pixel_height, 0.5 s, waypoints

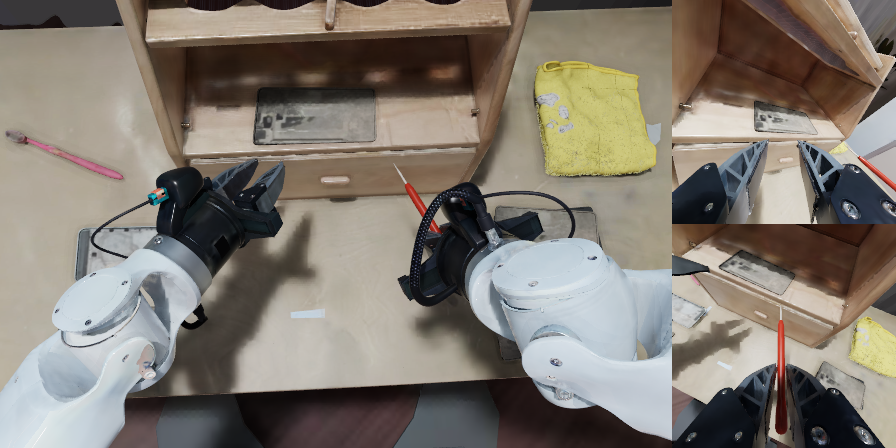R 126 620 178, -21 85 49, 88 -6 46, 10. L -70 632 261, 48 37 80, 83 -48 -28, 36. Camera 835, 1 96 30, 100 -2 0

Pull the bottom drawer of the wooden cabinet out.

R438293091525509515490 L299201157479485439501
